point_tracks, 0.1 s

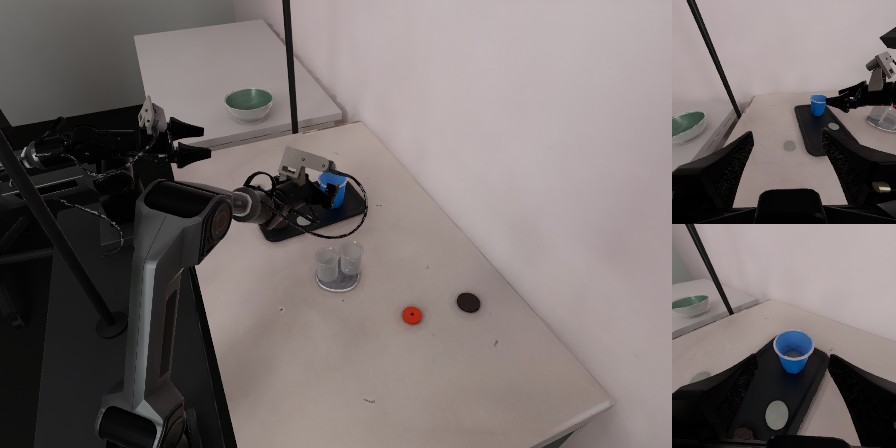R -41 -90 964, 43 -29 85, 89 32 -33, 88. L -312 -186 978, 89 -7 45, 39 64 -67, 94. Camera 702, 0 -73 -69
0: (290.0, 196.6, 0.861)
1: (297.2, 176.9, 0.982)
2: (339.1, 191.0, 0.946)
10: (142.3, 141.8, 0.924)
11: (204.2, 156.0, 0.940)
12: (195.5, 130.6, 1.016)

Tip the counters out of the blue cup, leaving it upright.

0: (292.5, 198.0, 0.869)
1: (299.5, 177.4, 0.988)
2: (341.3, 191.5, 0.952)
10: (142.3, 141.8, 0.924)
11: (204.2, 156.0, 0.940)
12: (195.6, 130.6, 1.016)
